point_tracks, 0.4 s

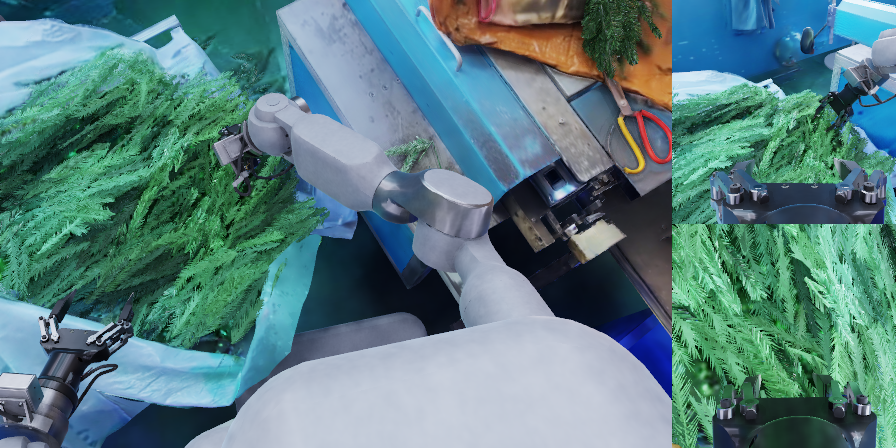R -231 -145 1208, -44 7 90, -46 -87 -16, 58. L -359 109 868, 6 -63 77, 100 7 -2, 88. Camera 1009, 0 -26 -97
0: (244.7, 145.6, 1.101)
1: (237.1, 172.5, 1.215)
2: (219.2, 140.3, 1.202)
10: (70.3, 358.2, 0.775)
11: (137.8, 297.0, 0.867)
12: (68.7, 292.1, 0.869)

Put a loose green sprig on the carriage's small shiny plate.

0: (244.5, 145.7, 1.101)
1: (235.1, 169.1, 1.213)
2: (220.9, 143.4, 1.203)
